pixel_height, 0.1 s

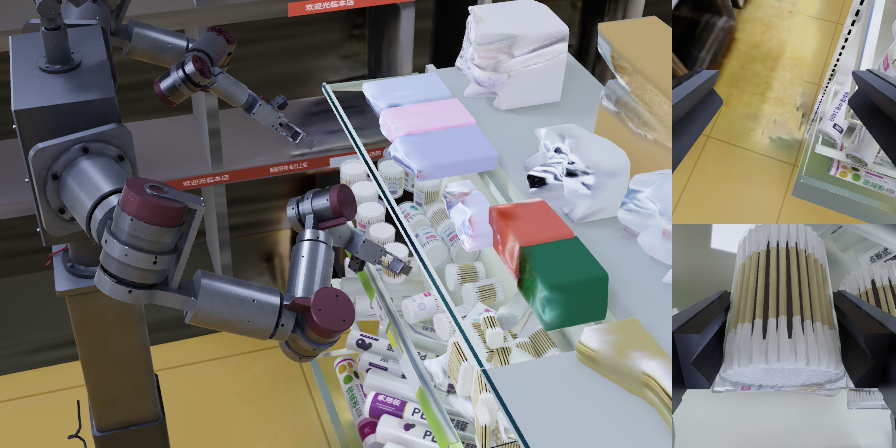R 123 1246 1506, 53 70 47, -66 0 75, 47. L -78 1171 1867, 58 71 40, 56 1 -83, 70. Camera 1283, 0 61 80, 100 0 0

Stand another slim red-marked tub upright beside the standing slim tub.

R395263035499500501486 L302137112500500500501
